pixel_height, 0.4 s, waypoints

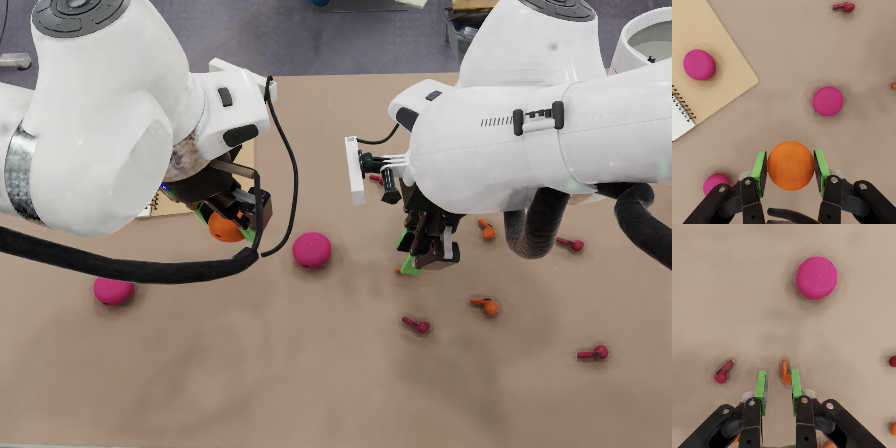R 37 651 460, -33 94 -4, -10 1 100, 28. L -164 589 472, 9 98 20, 90 1 -44, 49. Camera 694, -6 78 62, 100 8 0

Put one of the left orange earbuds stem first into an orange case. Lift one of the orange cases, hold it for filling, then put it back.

R415265027501504486501 L231223105500500500460
